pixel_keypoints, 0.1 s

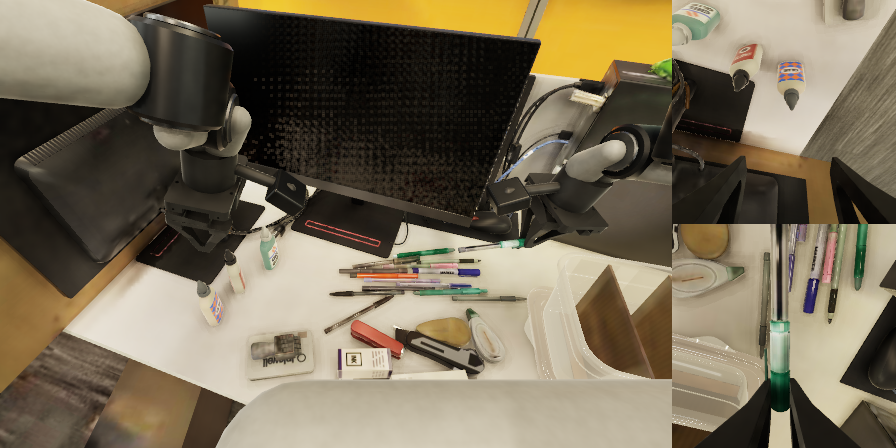R 301 24 516, -12 65 75, -9 -76 65, 11. L -165 6 436, -26 66 70, -3 72 -69, 55. Base. Camera 538, 0 -69 -72

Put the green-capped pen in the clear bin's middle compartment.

R768426448717526463707506457 L375397500366542496383476503 B500500500
